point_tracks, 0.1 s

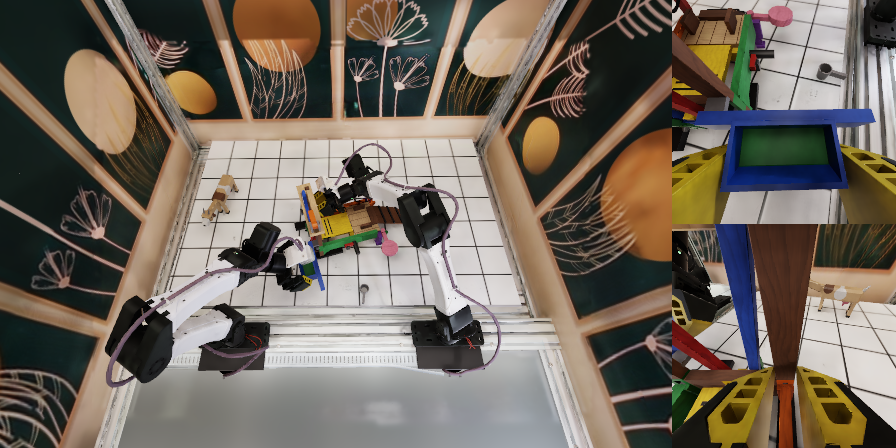R -70 -55 1018, -91 39 15, -27 -83 49, 20. L -91 127 921, 69 20 70, 26 83 -50, 80. Camera 951, -1 -51 -86
0: (348.3, 192.1, 1.000)
1: (316.0, 212.0, 1.008)
2: (313.1, 202.2, 1.027)
10: (271.4, 262.6, 0.838)
11: (309.0, 282.8, 0.897)
12: (301.7, 252.4, 0.946)

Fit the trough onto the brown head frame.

0: (348.3, 192.1, 1.000)
1: (315.3, 209.4, 1.013)
2: (313.8, 204.5, 1.023)
10: (271.0, 260.2, 0.842)
11: (306.9, 273.9, 0.912)
12: (302.7, 255.9, 0.941)
